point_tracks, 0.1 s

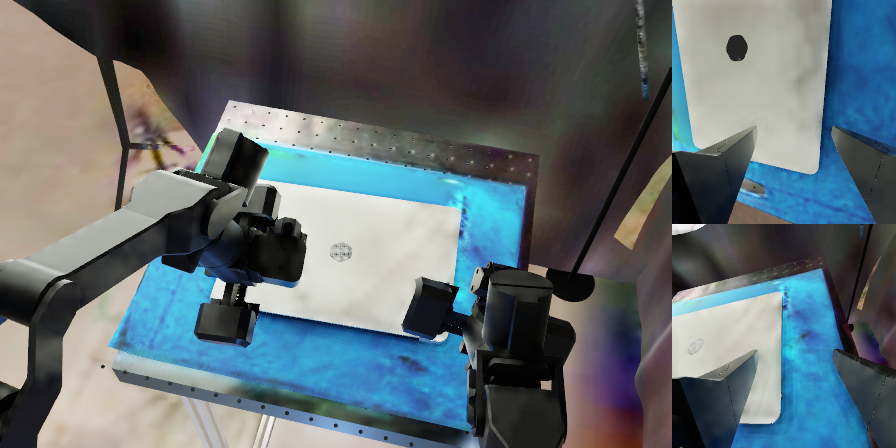R 168 91 821, 2 -34 94, 95 30 8, 68. L -96 68 839, 21 35 91, -17 93 -32, 69. Camera 762, -1 -61 -79
0: (495.5, 350.6, 0.708)
1: (441.3, 288.9, 0.817)
2: (509.9, 309.9, 0.824)
10: (222.7, 248.6, 0.730)
11: (250.4, 314.3, 0.825)
12: (265.0, 244.9, 0.854)

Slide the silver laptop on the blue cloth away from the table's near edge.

0: (518.8, 360.9, 0.657)
1: (456.5, 293.1, 0.766)
2: (529.8, 314.7, 0.774)
10: (203.3, 237.1, 0.679)
11: (234.9, 309.0, 0.775)
12: (250.8, 235.7, 0.803)
